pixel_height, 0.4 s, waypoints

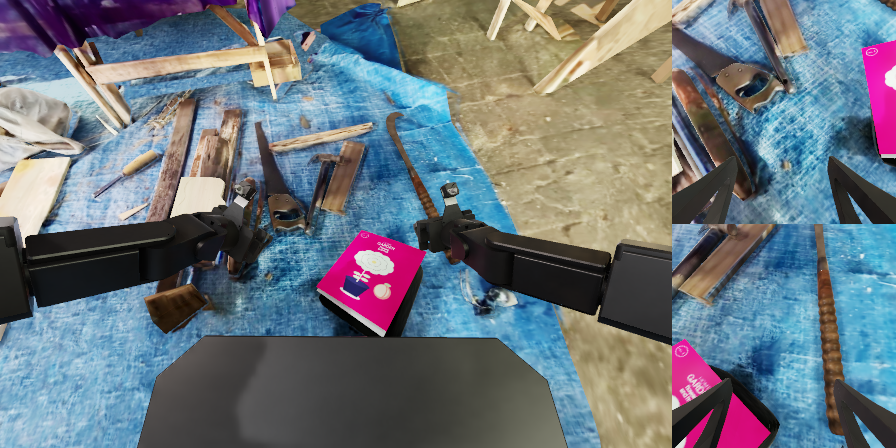R 226 608 350, -17 72 67, 97 0 24, 79. L -172 560 304, 35 79 50, 82 0 -57, 69. Base. Camera 769, 0 87 50, 100 0 0

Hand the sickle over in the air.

R433224161500500500501 L255231209500499500501 B500480500
